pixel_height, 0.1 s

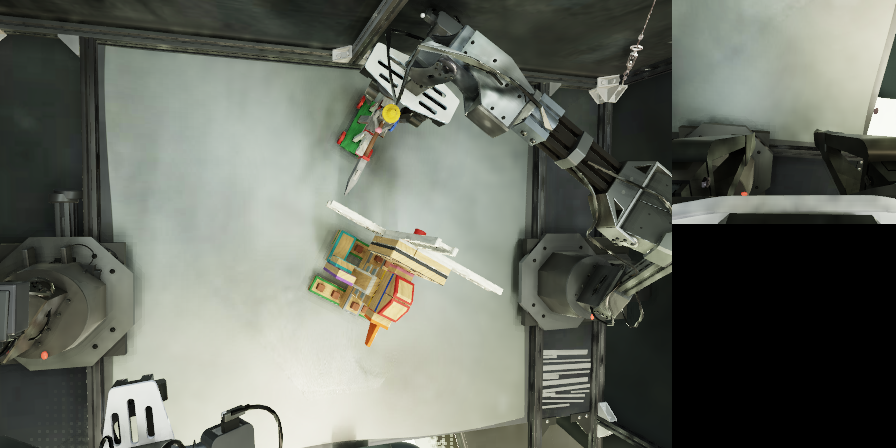R 241 626 176, 0 100 -1, -87 1 49, 46. L -108 513 -249, 1 100 -5, 9 -5 -99, 53. Camera 711, 24 97 -4, 97 -24 0

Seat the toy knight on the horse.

R385106086500501500495 L153411198500500500501
